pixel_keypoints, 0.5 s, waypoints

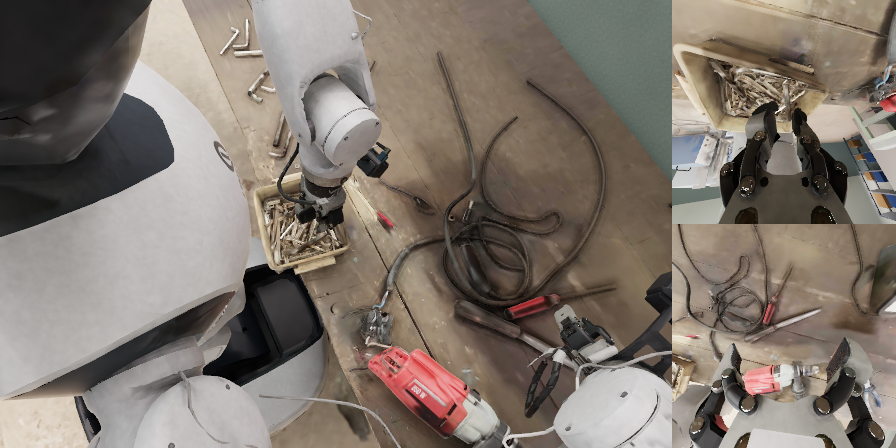R 331 155 536, 44 -7 90, 65 72 -26, 120. L -30 -3 740, -11 52 85, 60 71 -36, 18. Camera 775, 0 -33 -94

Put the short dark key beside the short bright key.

L485463553488531545473507546
